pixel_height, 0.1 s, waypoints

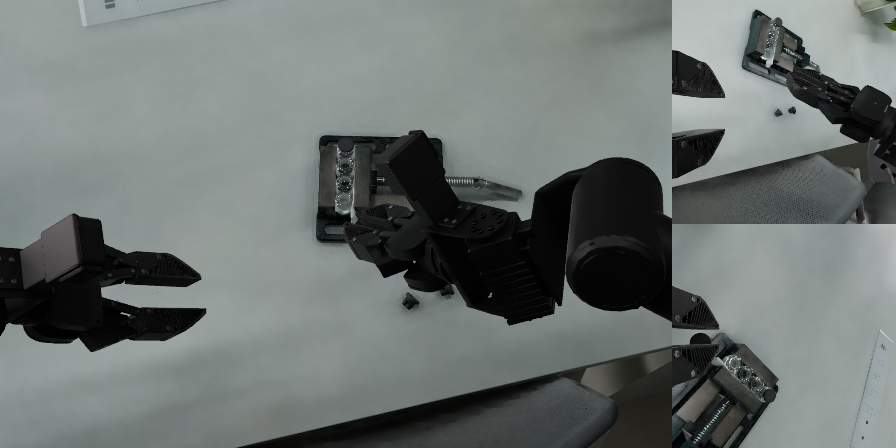R 32 978 332, -50 77 39, 71 11 70, 15. L -143 899 231, 72 67 14, 19 0 -98, 31. Camera 1095, 0 95 32, 100 0 0

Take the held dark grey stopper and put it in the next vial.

R351207105493536487485 L188298196500500500501
